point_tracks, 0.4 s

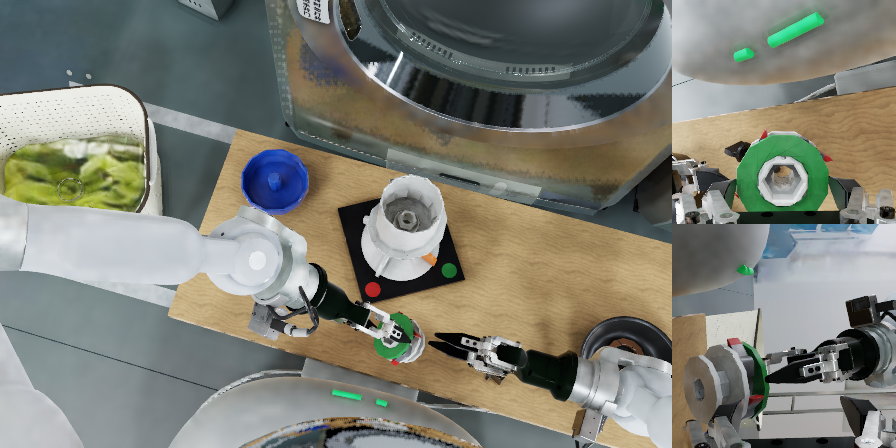R 147 167 976, -96 -26 9, -1 -32 -95, 73. L 80 164 1017, 66 42 62, -63 -13 77, 70. Camera 1264, 0 -32 -95
0: (520.9, 364.0, 0.964)
1: (434.3, 345.3, 1.020)
2: (443.1, 335.2, 0.932)
10: (336.1, 305.4, 0.943)
11: (369.5, 326.0, 1.051)
12: (410.7, 341.3, 0.982)

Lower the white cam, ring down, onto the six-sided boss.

0: (520.7, 364.0, 0.964)
1: (434.0, 345.3, 1.020)
2: (443.0, 335.1, 0.931)
10: (315.2, 300.7, 0.961)
11: (372.7, 326.8, 1.039)
12: (397.5, 331.0, 0.971)
